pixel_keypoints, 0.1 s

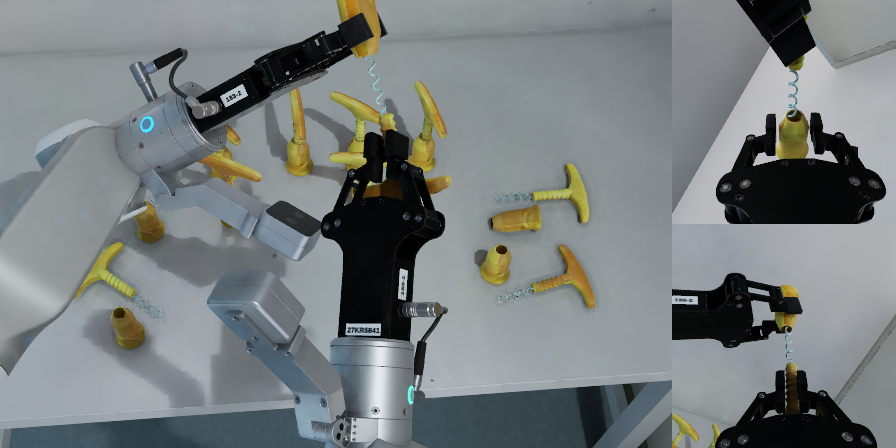R 35 -53 623, 8 -98 20, 77 -7 -64, 10. L 15 -134 616, 84 -38 -38, 31 -24 92, 29. Camera 870, 1 -52 -85

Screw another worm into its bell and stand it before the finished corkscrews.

R536625498536377493559371504 L387325500524215479517217522
